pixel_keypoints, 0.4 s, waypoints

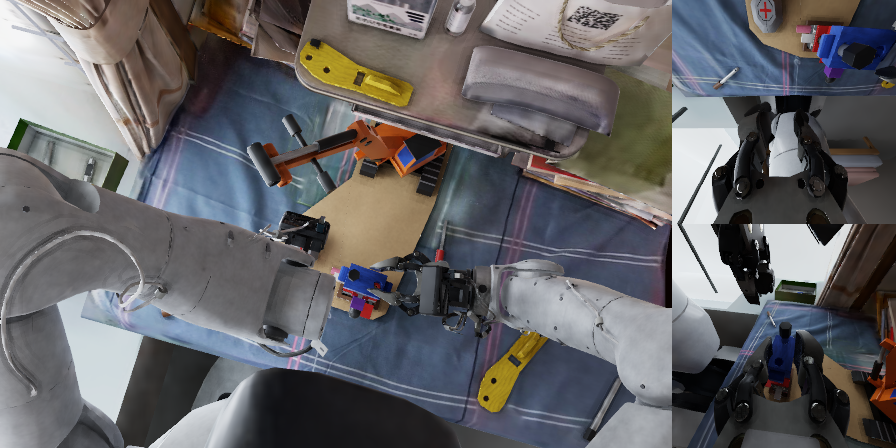R 59 85 963, -99 -10 13, 11 -98 14, 30. L -59 123 944, -1 16 99, 97 26 -3, 28. Camera 1192, 0 -16 -99

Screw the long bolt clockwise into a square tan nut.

R654601472573624490574570487 L493621466510628471476614471
